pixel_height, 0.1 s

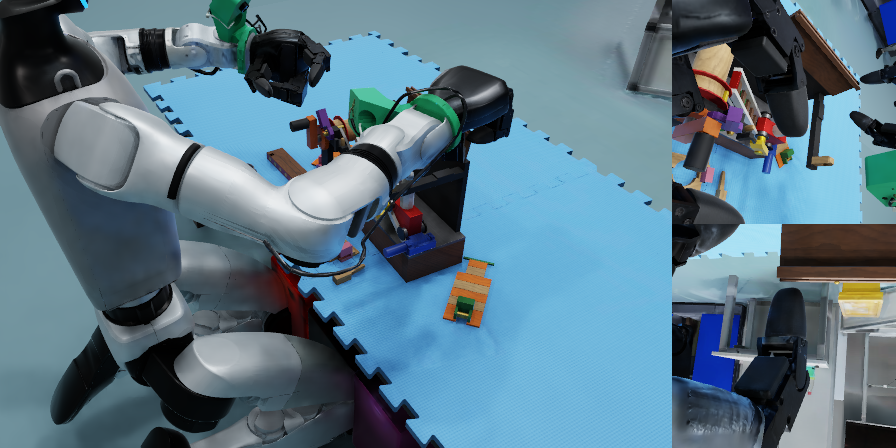R 164 439 735, 37 87 33, 42 -48 78, 41, tips 4 60 127, 1 111 120, -42 46 51. L -63 413 835, 14 13 -98, -98 19 -11, 51, tips -8 -57 130, -9 -116 125, -46 -48 60. Camera 655, 0 62 79, 100 0 0

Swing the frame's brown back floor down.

R466145204498499499506t500500500i500499500m500500500 L291084243500500500506t500500500i500501500
